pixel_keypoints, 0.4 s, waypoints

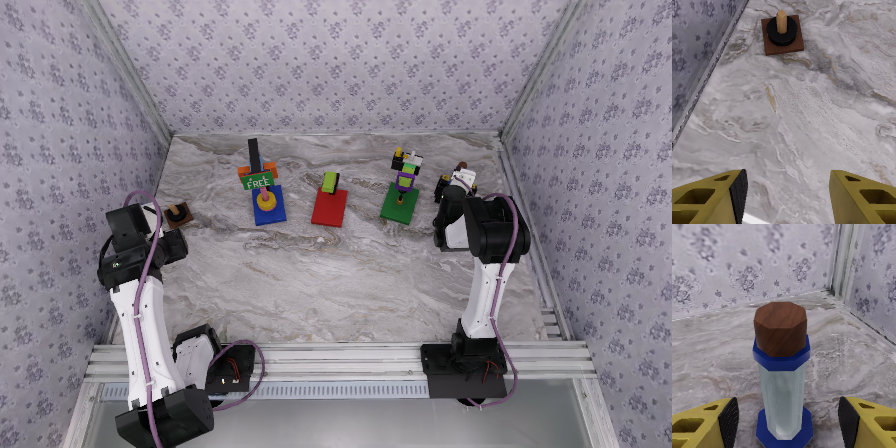R 362 -126 1097, 38 -67 64, 92 33 -20, 51. L -387 49 839, -22 -9 97, 93 -32 18, 43. Camera 957, -1 -50 -86

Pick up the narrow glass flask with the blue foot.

R612478514608436515629445517 L317545500343526499318538501
